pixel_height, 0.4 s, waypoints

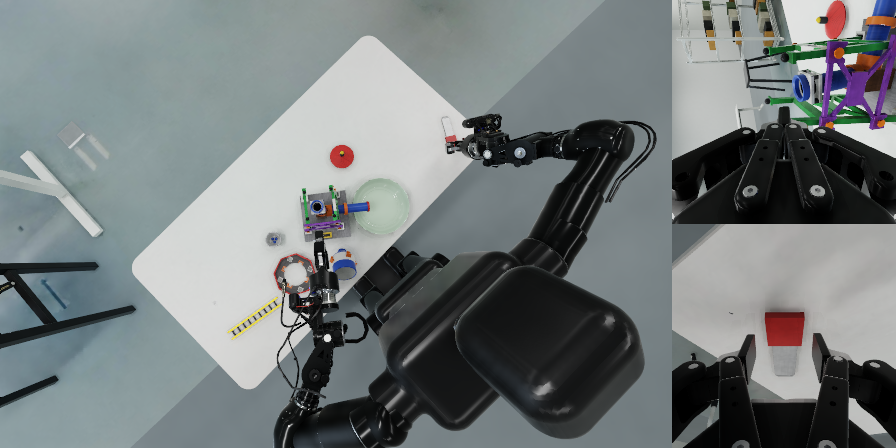R 402 1131 392, -9 91 40, -97 0 -23, 49. L -53 933 64, -11 34 93, 5 94 -34, 0. Camera 1173, -1 99 10, 100 1 0

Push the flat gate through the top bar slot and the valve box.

R454144017500498501501 L319235240
